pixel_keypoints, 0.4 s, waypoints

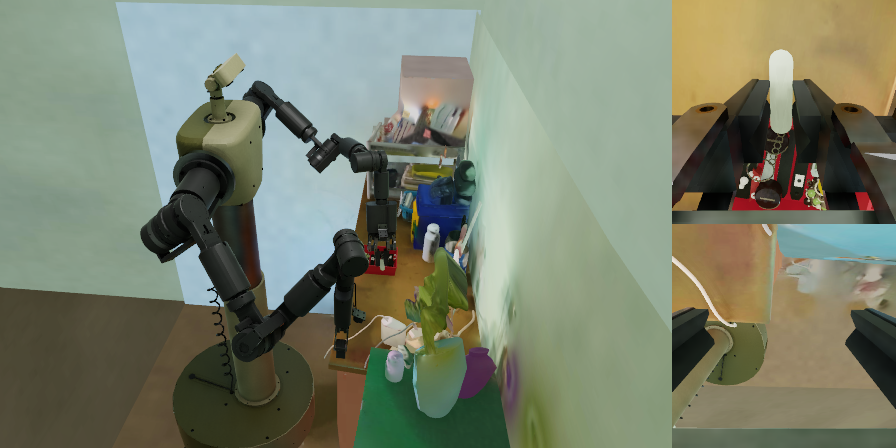R 17 313 1313, -2 81 58, -10 58 -81, 78. L 151 121 1644, 4 93 35, -100 4 -1, 14. Camera 1110, 0 -83 -56

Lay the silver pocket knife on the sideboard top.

L547525485546580472553579473
